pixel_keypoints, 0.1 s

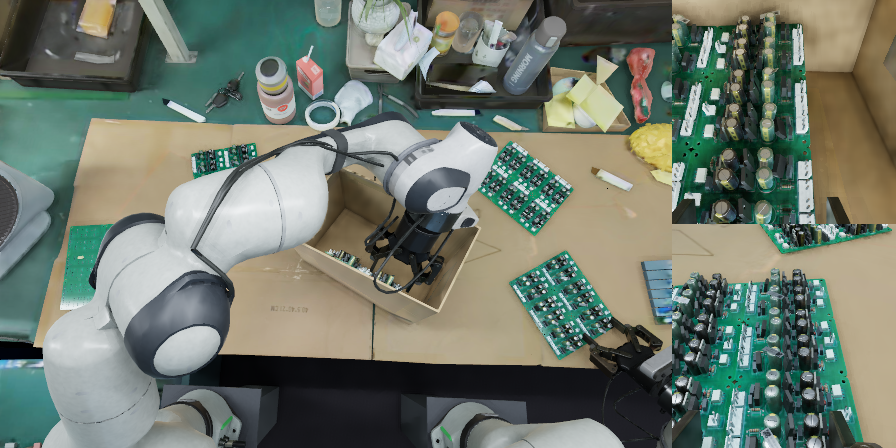R 618 246 1021, -38 -52 77, 89 -42 15, 77. L 111 111 886, -30 72 63, 87 47 -13, 79. Camera 1073, 0 -29 -96

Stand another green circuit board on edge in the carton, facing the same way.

R805710514742668513777636512 L581512464576593467536559466
